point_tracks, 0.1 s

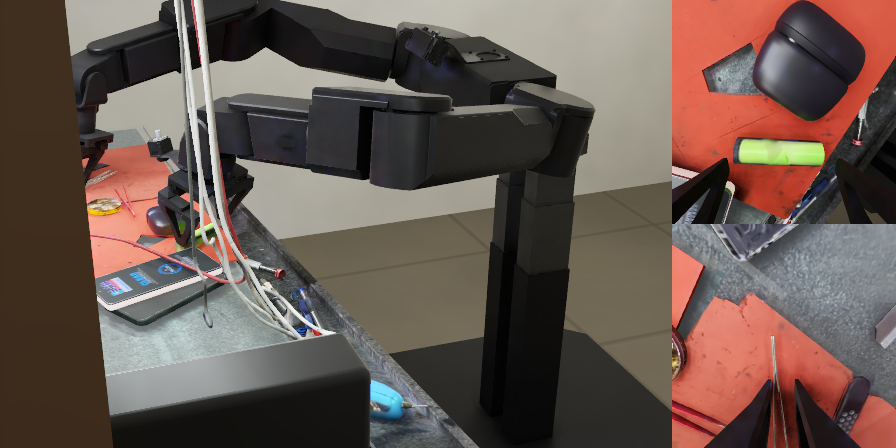R -426 -66 1672, -12 94 30, -86 -25 44, 18. L -192 2 1473, -17 81 57, 56 -39 73, 87. Base. Camera 649, 0 -91 -41
0: (78.1, 111.4, 1.636)
1: (83.5, 186.2, 1.664)
2: (65.9, 180.6, 1.681)
10: (211.1, 155.0, 1.405)
11: (226.0, 211.2, 1.512)
12: (177.3, 240.5, 1.434)
base: (0.000, 0.000, 0.000)

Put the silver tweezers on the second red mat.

0: (77.2, 103.3, 1.630)
1: (83.2, 179.2, 1.657)
2: (62.7, 171.7, 1.679)
10: (215.0, 134.5, 1.410)
11: (221.9, 195.5, 1.509)
12: (182.1, 217.7, 1.440)
